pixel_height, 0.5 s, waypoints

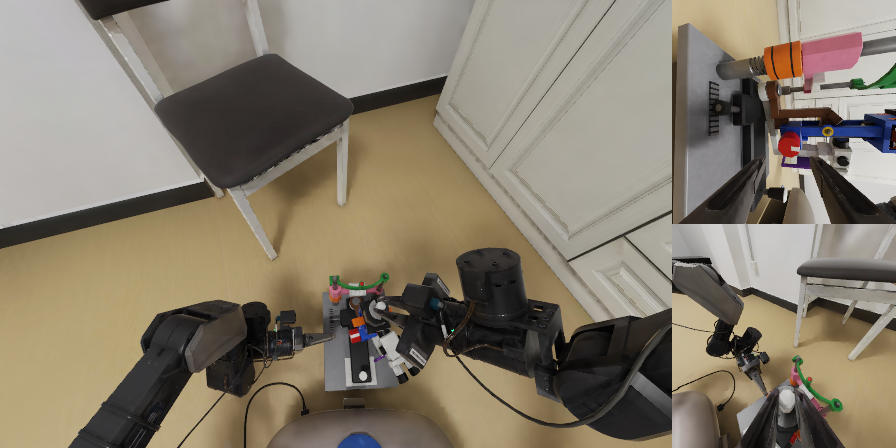R 75 420 93, -62 69 36, 50 -1 87, 14. L -19 657 73, 97 19 12, 19 -98 0, 43. Camera 823, 0 86 51, 100 0 0

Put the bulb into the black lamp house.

R382308390499501499486 L329338166500500500501
